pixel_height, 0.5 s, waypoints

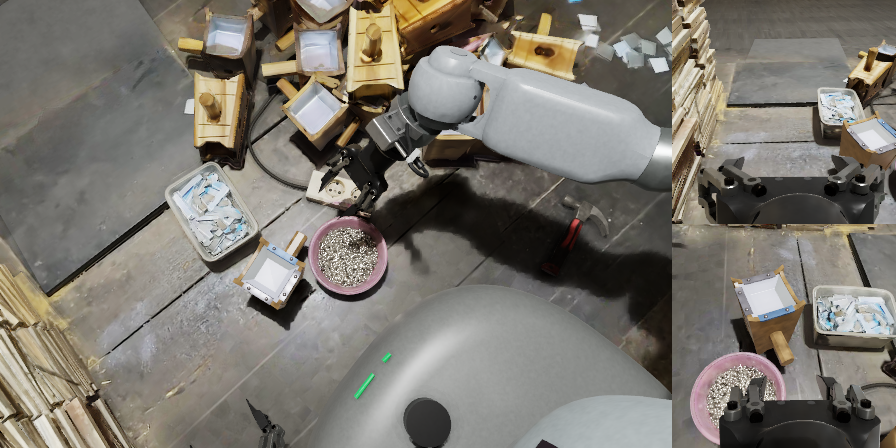R -7 835 233, -51 81 -30, -59 -7 81, 56. L -164 759 -114, -51 58 64, 78 -1 63, 97. Camera 1012, 0 97 23, 100 0 0

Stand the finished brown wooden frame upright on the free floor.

R297228121504453486499
